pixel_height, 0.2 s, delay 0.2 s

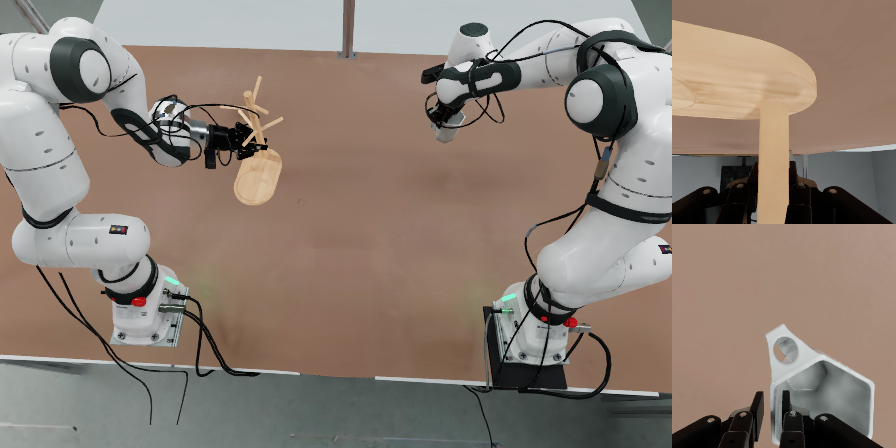R 352 997 859, 4 100 2, 91 -4 42, 19. L -231 1013 785, 90 41 16, -17 -1 98, 25. Camera 1087, 0 90 44, 100 0 0

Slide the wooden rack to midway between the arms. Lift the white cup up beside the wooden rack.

R441122088500501500481 L281143073499496500475
